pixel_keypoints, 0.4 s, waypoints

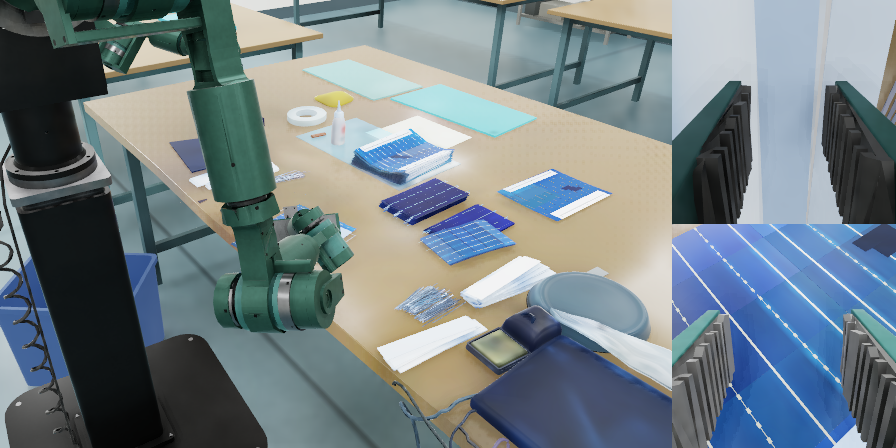R -94 30 1209, -17 13 98, 98 -11 19, 39. L -239 -141 1497, 0 85 52, 64 40 -66, 25. Camera 681, 0 -86 -52

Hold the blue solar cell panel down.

R461482481445512483477515477 L398336473411409473400398478
